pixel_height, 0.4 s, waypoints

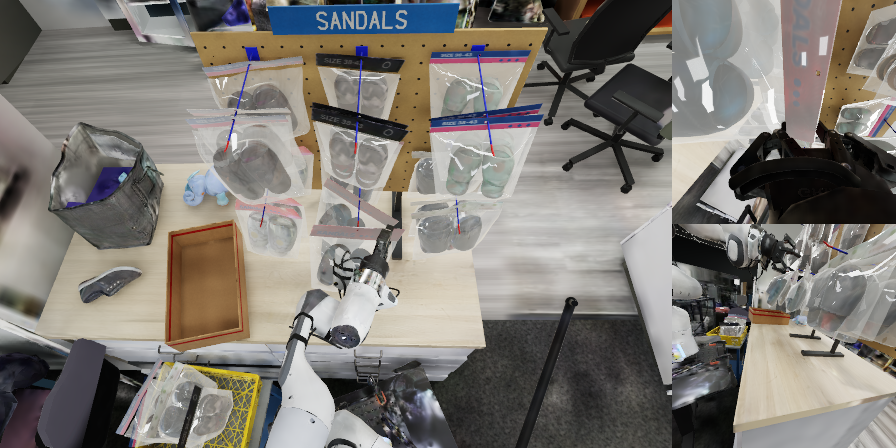R 83 990 521, 35 30 89, 10 -96 28, 55. Camera 1447, -6 87 49, 100 6 0

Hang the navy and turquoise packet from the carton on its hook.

R388232457501500500461
